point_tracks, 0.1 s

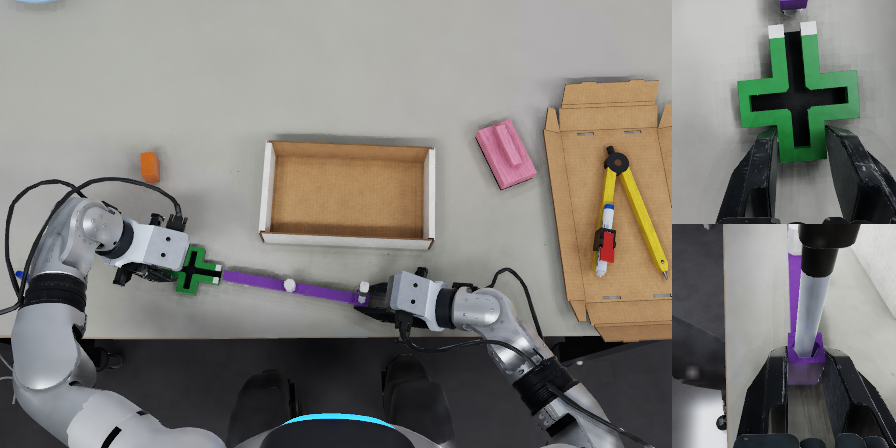R 37 102 928, -88 -3 48, 18 -95 27, 18. L -221 58 944, 42 35 83, -22 93 -28, 26. Camera 938, 0 -28 -96
0: (449.3, 308.2, 0.871)
1: (361.2, 314.3, 0.923)
2: (365.9, 286.8, 0.933)
10: (112.4, 237.1, 0.844)
11: (168.5, 283.0, 0.938)
12: (178.3, 250.7, 0.951)

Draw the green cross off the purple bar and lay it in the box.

0: (449.4, 308.0, 0.870)
1: (362.3, 307.6, 0.925)
2: (364.8, 293.0, 0.930)
10: (106.9, 235.6, 0.843)
11: (166.1, 272.8, 0.941)
12: (170.4, 258.8, 0.946)
